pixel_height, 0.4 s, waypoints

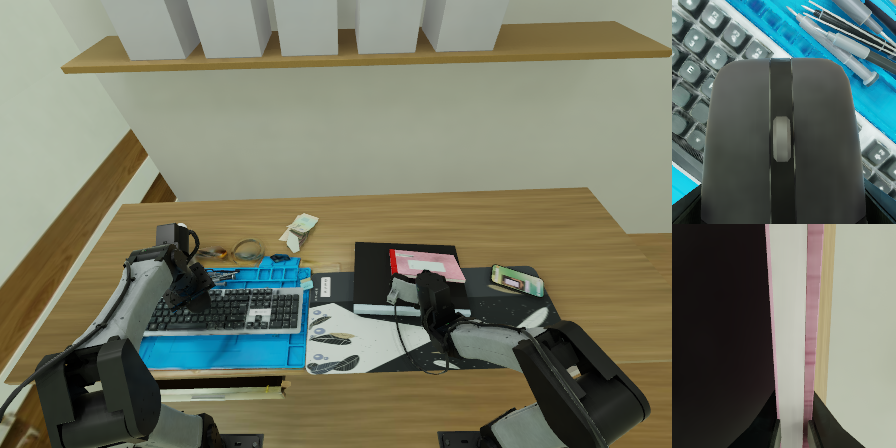R 231 718 439, 16 42 89, 4 -91 42, 11. L -382 684 372, -20 95 24, 76 -1 65, 60. Camera 806, -2 75 66, 100 2 0

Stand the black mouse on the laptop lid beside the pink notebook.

R424277078499495502489 L214290126502501502489
